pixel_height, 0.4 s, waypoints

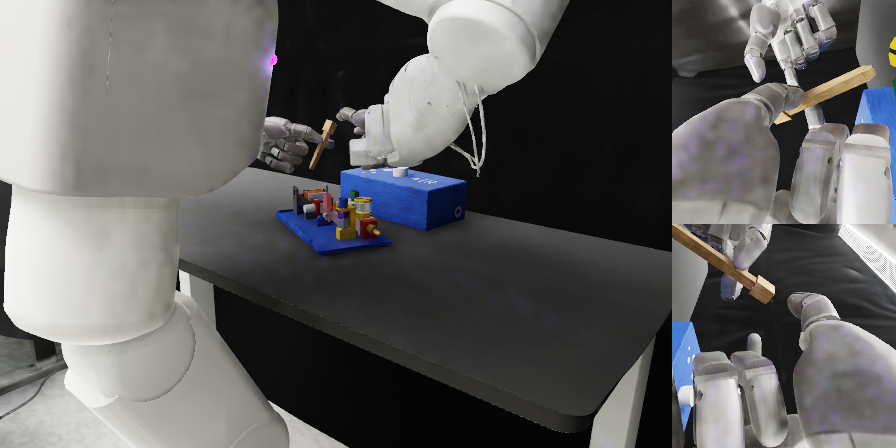R 24 137 1041, -76 1 65, -55 -54 -64, 46, tips -47 -71 198, -43 -127 198, -19 -80 97, 0 -82 92, 20 -87 81. L -23 166 1059, 76 2 -65, 53 55 64, 7, tips -38 92 190, -37 106 191, -17 78 100, 1 80 93, 21 82 84. Camera 347, 0 30 95, 100 0 0

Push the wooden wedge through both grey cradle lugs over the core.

R349126210500500500502t500500500i500501500m500500500l500500500 L325139184495499500493t500500500i500500500r500500500
